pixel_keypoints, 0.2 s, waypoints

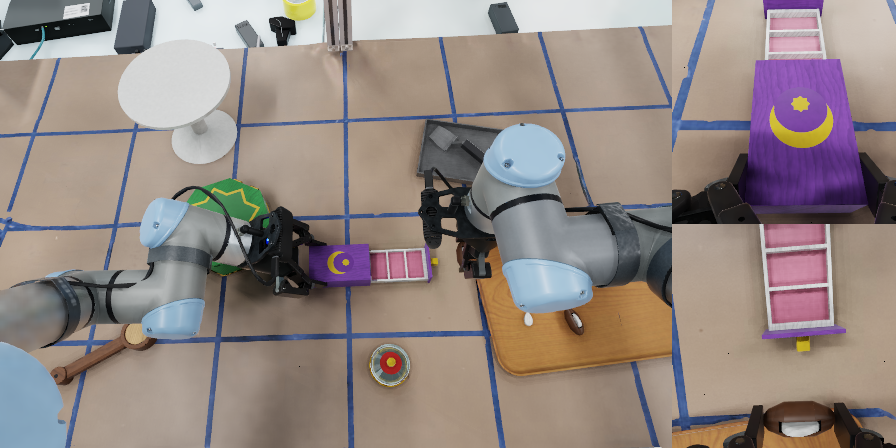R 221 51 742, 5 41 91, 2 -91 41, 49. L -26 77 808, 74 26 62, 2 91 -41, 71. Camera 796, -5 -41 -91

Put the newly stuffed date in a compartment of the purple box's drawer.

R579506528572574525570519523 L433541501486590506486535496
